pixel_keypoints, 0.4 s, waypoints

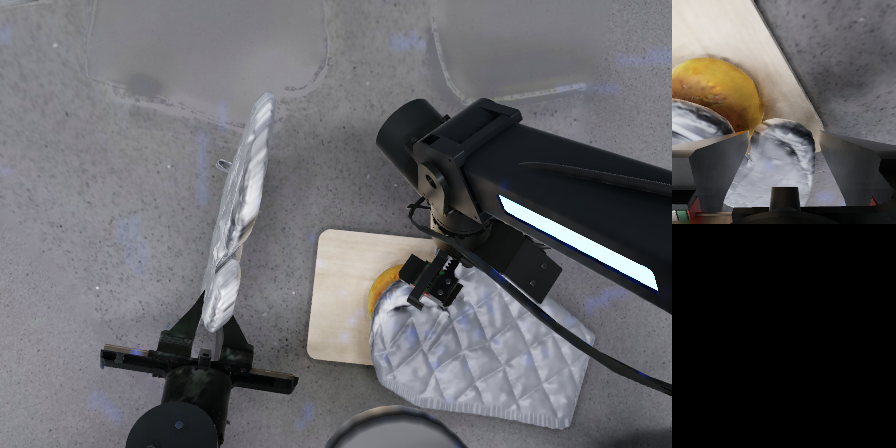R 133 38 678, 14 38 92, 59 -78 23, 63. L -119 72 590, 2 -75 66, 95 21 22, 11. Camera 723, 0 -18 -98

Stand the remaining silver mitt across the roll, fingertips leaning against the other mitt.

R624484498603578503633515495 L358786500389613498369607502
